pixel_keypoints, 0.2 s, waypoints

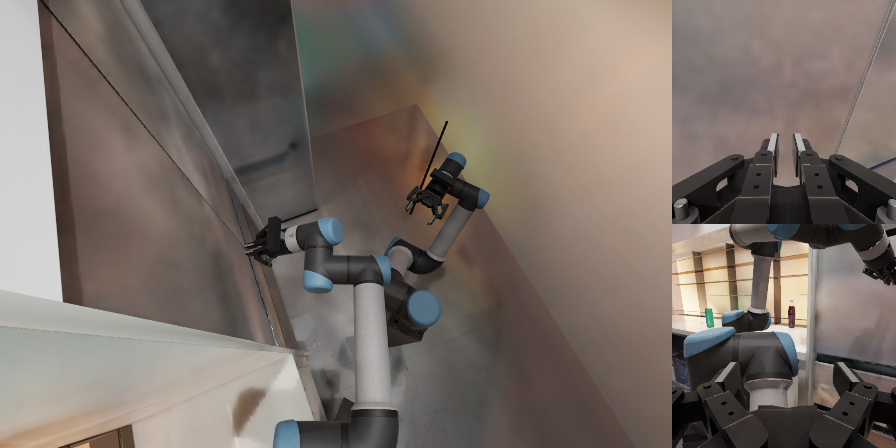R 295 -29 1152, -59 75 -31, -81 -54 23, 83. L -259 77 985, -87 20 45, -1 -92 39, 14. Camera 1546, 0 -38 -92

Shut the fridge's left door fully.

R598452500595501499569476501 L453523477421516487419552471
